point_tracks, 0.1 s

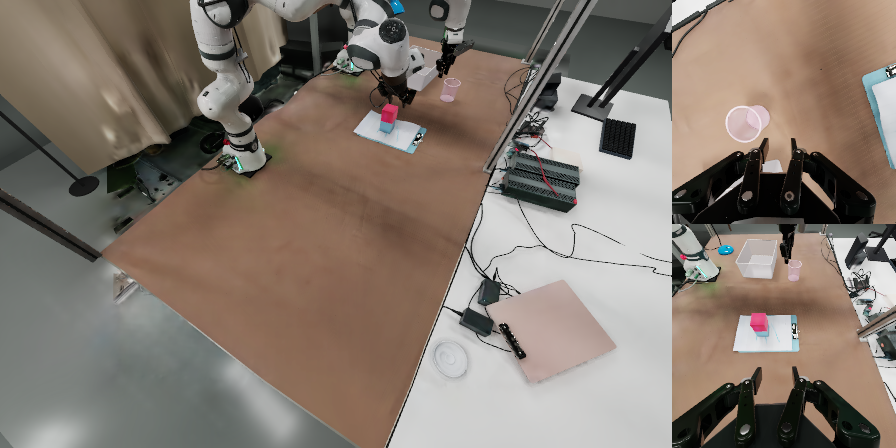R 238 -468 1031, 26 10 96, 87 40 -28, 52. L 573 -802 1425, 8 56 83, -78 55 -30, 39. Camera 898, -1 -57 -82
0: (396.1, 84.1, 0.916)
1: (388.8, 100.2, 1.041)
2: (406.4, 105.4, 1.021)
10: (449.3, 49.2, 1.326)
11: (439.6, 76.0, 1.416)
12: (446.9, 71.7, 1.434)

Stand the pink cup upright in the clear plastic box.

0: (396.1, 84.0, 0.916)
1: (388.9, 100.2, 1.041)
2: (406.4, 105.3, 1.021)
10: (455.8, 47.4, 1.340)
11: (445.1, 74.1, 1.428)
12: (451.2, 69.9, 1.451)
